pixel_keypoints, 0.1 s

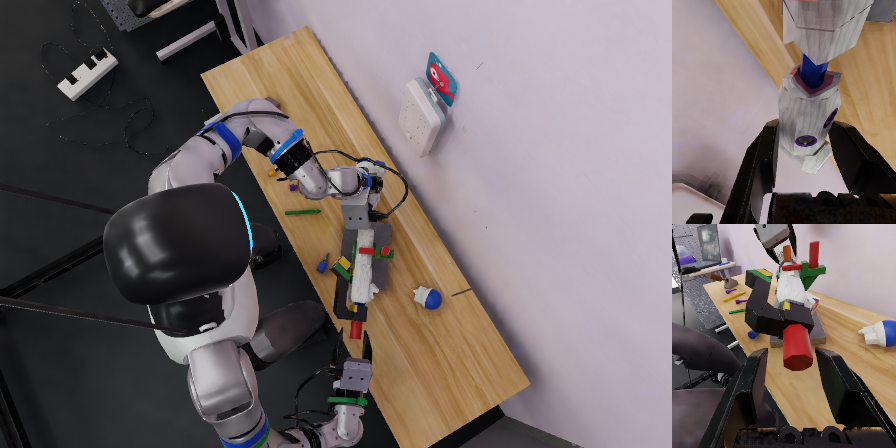R 34 216 949, 9 -88 47, 99 13 6, 42. L 69 -81 1006, 36 -5 93, -93 -1 36, 40. Camera 1067, 0 -27 -96

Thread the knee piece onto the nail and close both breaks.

R520760502503661486533667511 L514439500528442493538441507
